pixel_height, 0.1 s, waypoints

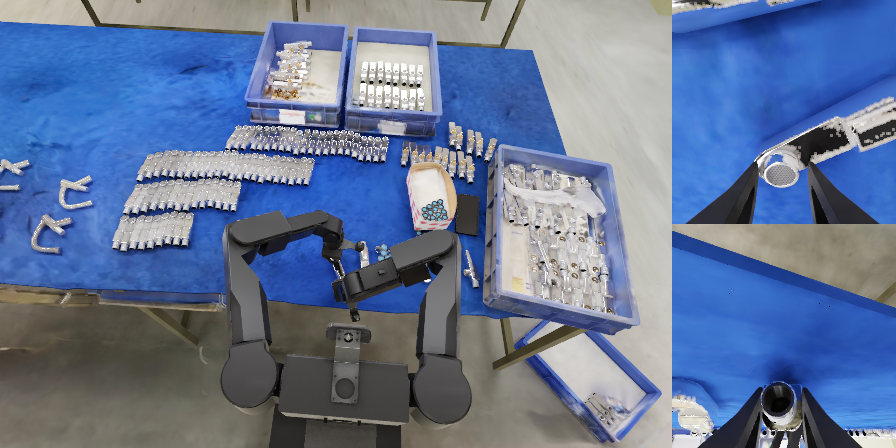R 42 1199 478, -13 86 49, -97 0 -25, 28. L 2 1191 582, 2 100 -10, -17 -9 -98, 36. Camera 1220, 1 86 52, 100 -1 0

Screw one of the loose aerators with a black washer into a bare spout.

R345285020499500500490 L335257029500499500499
